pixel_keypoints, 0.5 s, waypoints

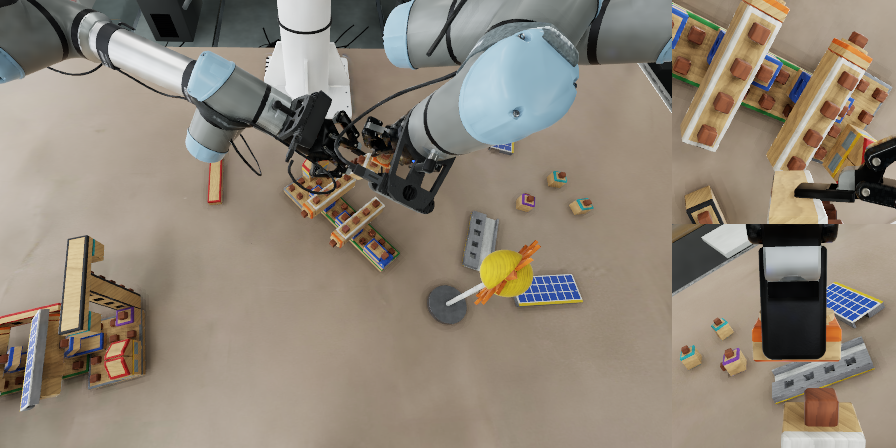R 49 -121 623, 81 37 46, -40 92 -3, 32. L 86 -120 541, -21 -4 98, -89 -40 -21, 31. Camera 697, 5 -43 -90

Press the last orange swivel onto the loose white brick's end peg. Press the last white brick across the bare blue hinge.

R474366500526404499522417501 L571387530538403530547410518
